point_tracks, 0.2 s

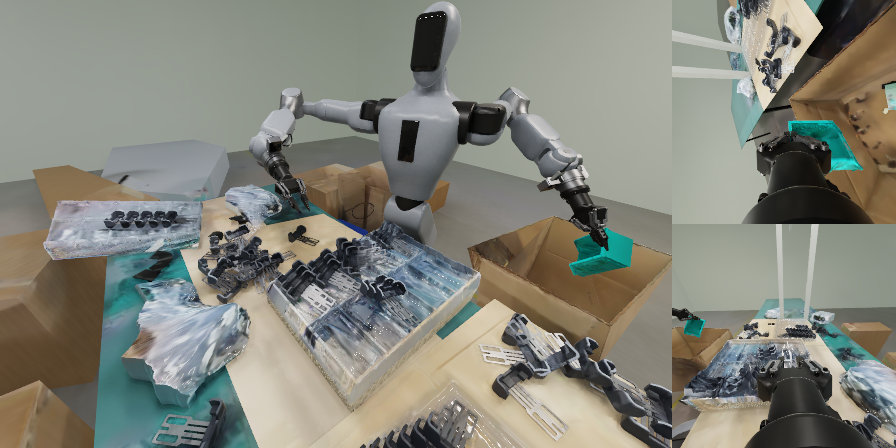R -94 -43 720, 50 74 -45, -83 27 -48, 28. L 767 68 703, 11 92 -38, 2 38 92, 2. Camera 582, 0 -87 -50
0: (287.0, 182.0, 0.774)
1: (311.2, 207.4, 0.731)
2: (296.3, 211.4, 0.708)
10: (584.6, 210.1, 0.749)
11: (601.7, 249.1, 0.713)
12: (609.3, 246.8, 0.693)

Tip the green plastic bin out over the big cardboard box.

0: (287.0, 182.1, 0.774)
1: (311.2, 207.4, 0.731)
2: (296.3, 211.5, 0.708)
10: (598.4, 204.2, 0.729)
11: (606.3, 244.3, 0.698)
12: (615.2, 242.6, 0.679)
